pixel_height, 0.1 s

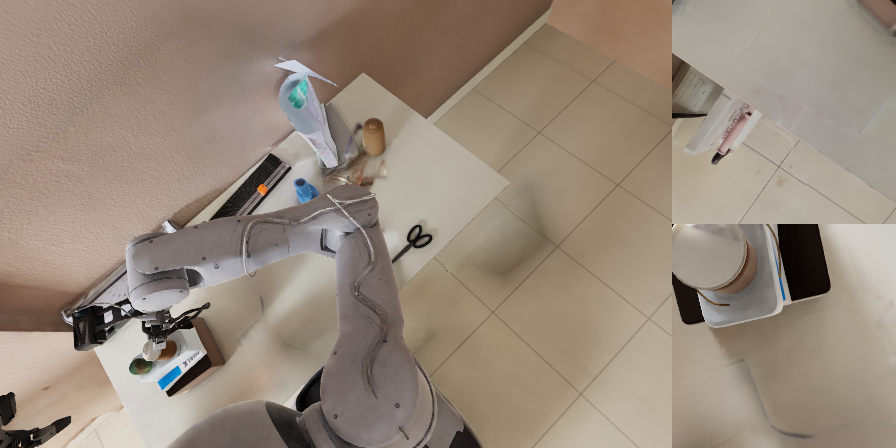R -477 637 31, -56 79 -26, -39 2 92, 119. L -695 649 -139, 11 81 57, 97 3 -23, 120. Camera 903, -14 94 32, 99 15 0

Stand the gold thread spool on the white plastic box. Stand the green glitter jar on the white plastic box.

R161290292502502500501 L045407254500500500501
